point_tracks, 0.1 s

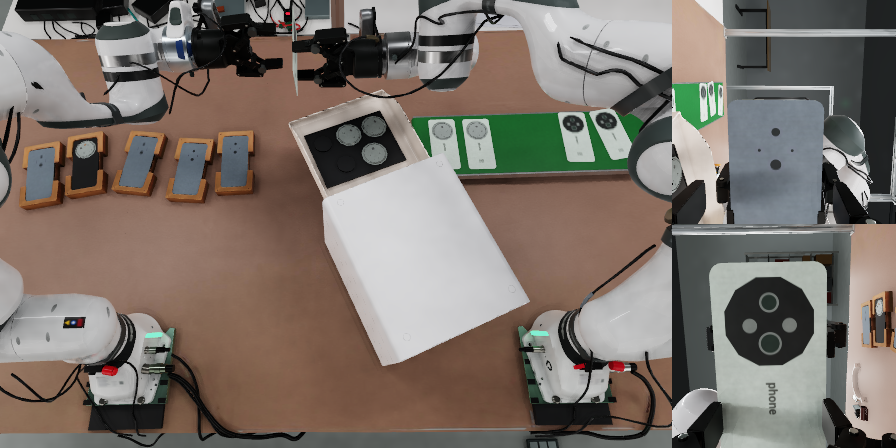R -79 -328 810, -100 5 0, 1 35 94, 73. L -116 -366 827, 100 -4 -1, -2 -35 -94, 88. Camera 1047, -2 -35 -94
0: (356.0, 59.1, 0.810)
1: (294.1, 44.1, 0.766)
2: (299.1, 77.6, 0.853)
10: (222.0, 49.1, 0.828)
11: (275.7, 25.5, 0.777)
12: (283.7, 65.6, 0.878)

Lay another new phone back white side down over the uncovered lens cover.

0: (349.6, 57.6, 0.815)
1: (288.2, 43.5, 0.777)
2: (293.2, 73.8, 0.855)
10: (224.7, 48.5, 0.827)
11: (278.6, 25.3, 0.776)
12: (286.2, 65.5, 0.877)
